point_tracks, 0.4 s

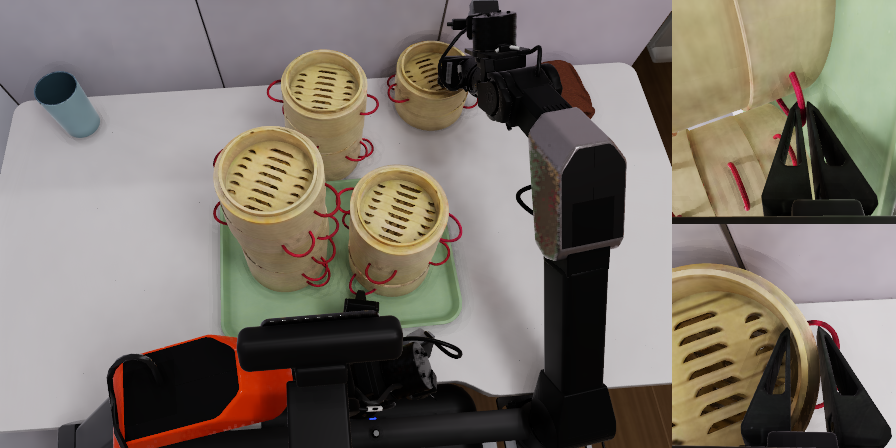R 227 -276 931, 0 -46 89, 100 -1 -1, 16. L 32 113 822, 8 -59 80, -8 80 59, 4. Camera 832, -2 -41 -91
0: (482.2, 81.7, 0.825)
1: (455.5, 66.6, 0.932)
2: (476.1, 66.3, 0.931)
10: (352.4, 358.8, 0.726)
11: (355.7, 302.8, 0.830)
12: (357.2, 291.6, 0.815)

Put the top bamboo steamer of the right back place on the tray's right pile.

0: (486.1, 71.7, 0.803)
1: (463.0, 58.2, 0.911)
2: (474.7, 58.0, 0.910)
10: (352.4, 358.8, 0.726)
11: (355.9, 301.9, 0.828)
12: (357.1, 292.6, 0.816)
